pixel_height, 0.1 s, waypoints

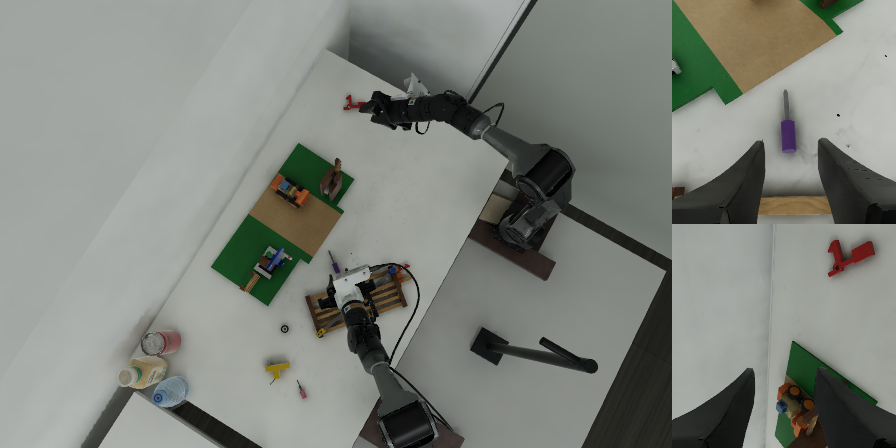R 84 1263 485, -71 68 19, 62 73 -29, 40. L 12 1393 98, -23 71 66, 94 -1 34, 35. Camera 1440, 0 99 17, 100 0 0

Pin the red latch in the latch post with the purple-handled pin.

R384106176449532508501 L340276049501500500501
